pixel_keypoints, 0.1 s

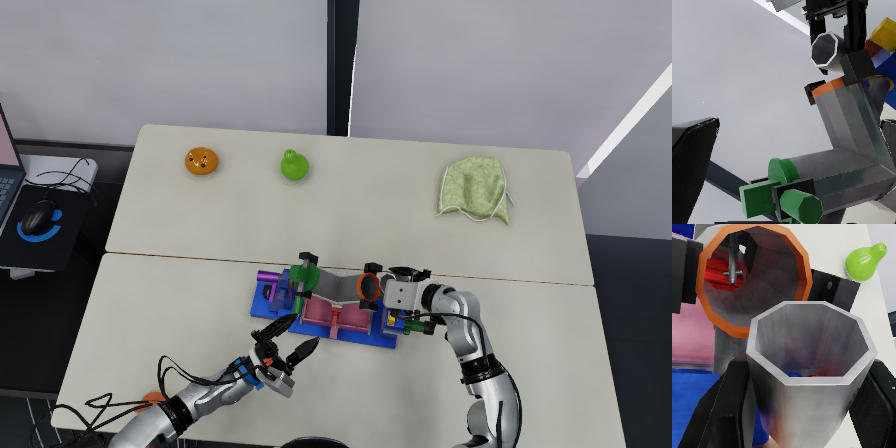R 108 112 971, -61 -20 77, 17 -98 -12, 39. L -58 195 904, 80 -59 6, 42 64 65, 81. Camera 1109, 0 -47 -88

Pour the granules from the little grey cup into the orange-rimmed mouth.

R601608494553586491554572495 L416717500482678502455636498
